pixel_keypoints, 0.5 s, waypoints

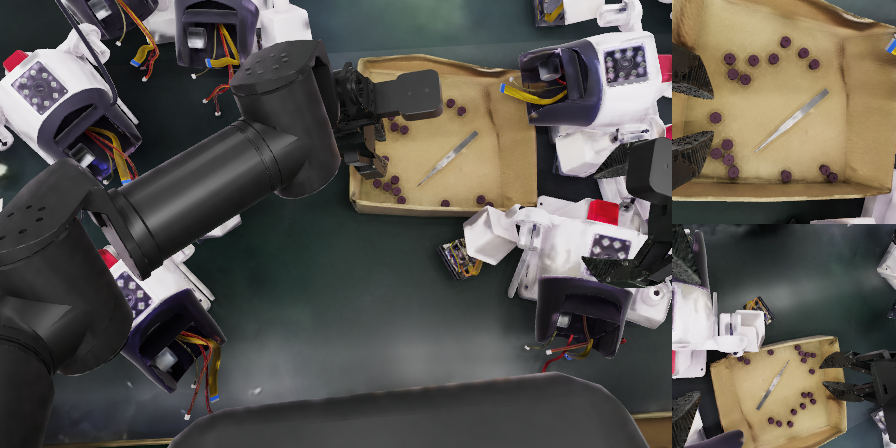R 281 -6 778, -43 7 90, 21 -96 17, 92. L 62 -104 963, 35 14 93, 6 98 -17, 31. Camera 979, 0 -18 -98

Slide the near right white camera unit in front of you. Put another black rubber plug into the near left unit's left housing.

R772496598690563586702452582 L520371538547426534544380534
